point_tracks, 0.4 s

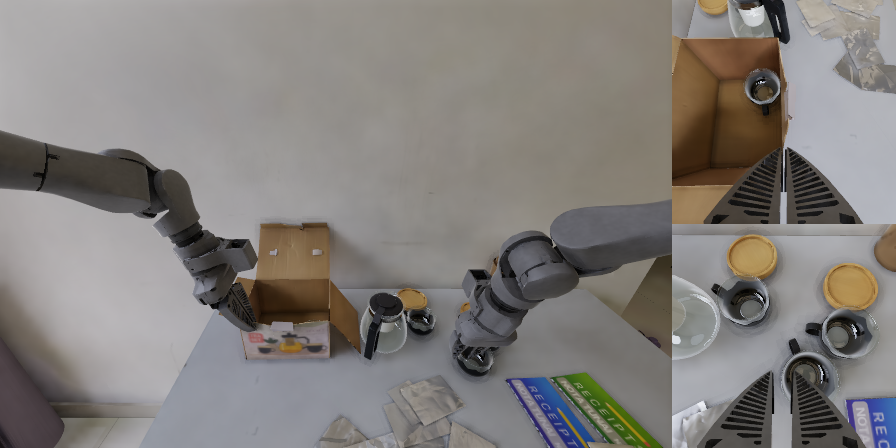R 291 299 629, 0 72 69, 100 0 0, 23. L -193 229 613, 34 84 42, -1 45 -89, 3. Base. Camera 600, 0 -89 -45
0: (480.5, 329.4, 0.546)
1: (452.0, 352.8, 0.629)
2: (470.7, 352.9, 0.629)
10: (223.4, 285.7, 0.562)
11: (249.2, 329.3, 0.603)
12: (252.1, 321.5, 0.623)
base: (0.000, 0.000, 0.000)

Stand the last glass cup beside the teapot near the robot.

0: (481.8, 326.2, 0.539)
1: (452.7, 350.3, 0.622)
2: (472.0, 350.2, 0.622)
10: (223.4, 285.8, 0.562)
11: (249.3, 329.0, 0.604)
12: (251.9, 322.1, 0.621)
